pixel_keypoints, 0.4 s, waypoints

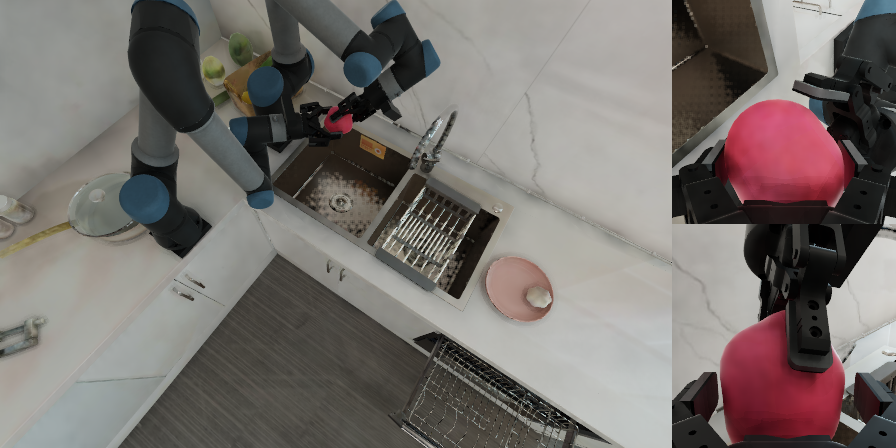R 1 -303 920, 96 -17 22, 24 90 -36, 85. L 13 -306 916, -78 41 48, -49 8 -87, 66. Camera 947, 0 -41 -91

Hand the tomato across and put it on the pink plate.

R445346484480320490490364486 L551296461513334486520339450
